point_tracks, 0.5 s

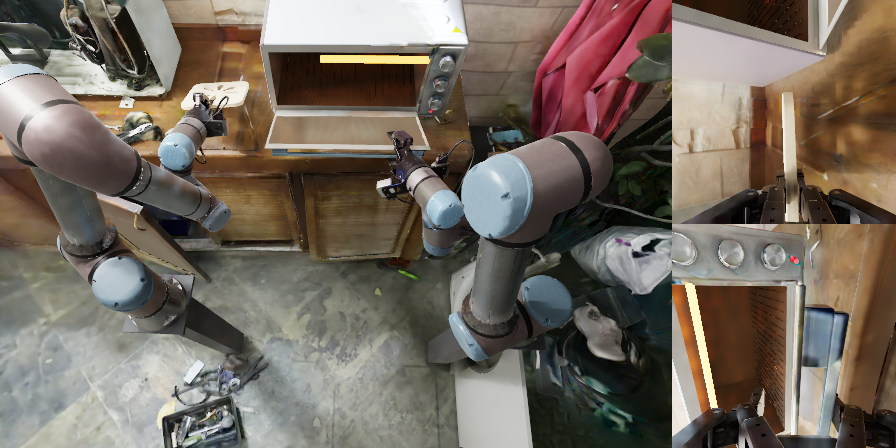R 149 -216 1133, -33 -62 71, 0 75 66, 64. L -373 -348 1211, 1 -60 80, -1 80 60, 12. Camera 1122, 0 -39 -92
0: (409.9, 168.4, 1.048)
1: (391.4, 131.8, 1.105)
2: (388.7, 158.5, 1.160)
10: (198.0, 122.2, 1.116)
11: (210.2, 111.0, 1.221)
12: (208.2, 100.4, 1.202)

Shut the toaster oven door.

0: (411.9, 154.9, 1.024)
1: (392.9, 118.1, 1.082)
2: (390.1, 145.9, 1.137)
10: (201.3, 119.2, 1.149)
11: (212.4, 104.5, 1.248)
12: (211.1, 98.1, 1.235)
